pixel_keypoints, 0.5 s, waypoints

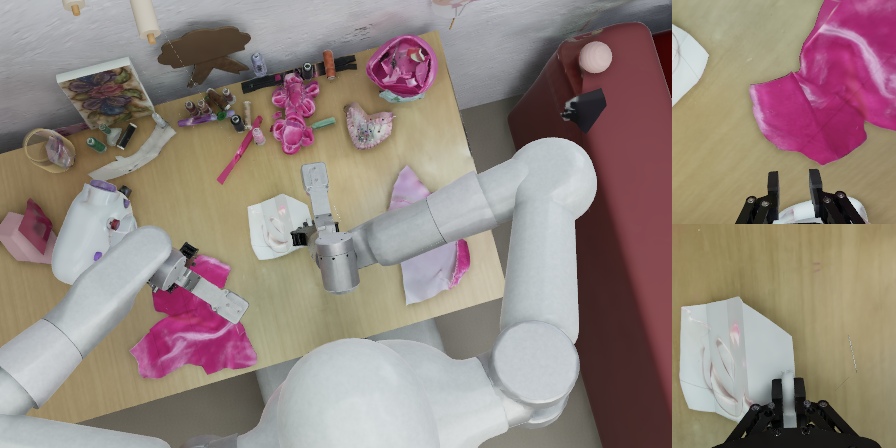R -48 6 1437, -20 -22 95, 96 -22 15, 8. L -269 82 1360, 0 12 99, -52 85 -10, 24. Camera 1484, 0 -12 -99

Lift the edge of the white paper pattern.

R486527498468505498478501497 L336562500343586500358551500
